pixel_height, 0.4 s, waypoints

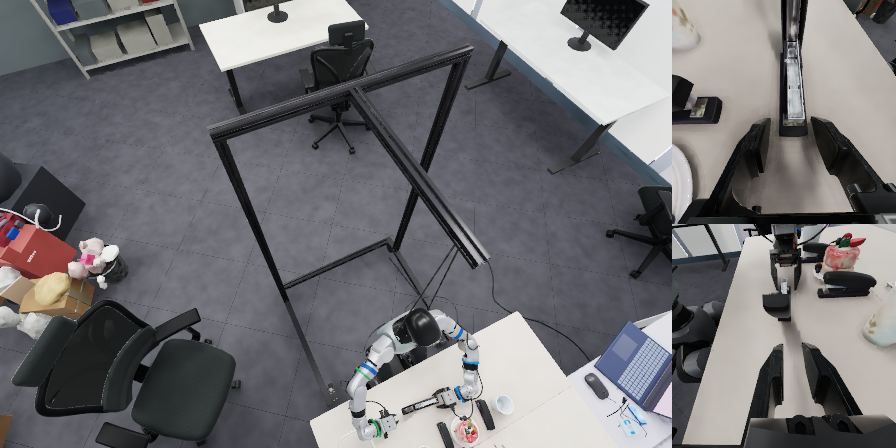R 260 1725 3, 82 49 31, 33 4 -94, 20. L 464 1783 75, -73 64 -22, -30 -1 95, 48. Camera 1800, 0 87 49, 100 0 0

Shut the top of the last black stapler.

R400413074502505484501 L436400012501501499500
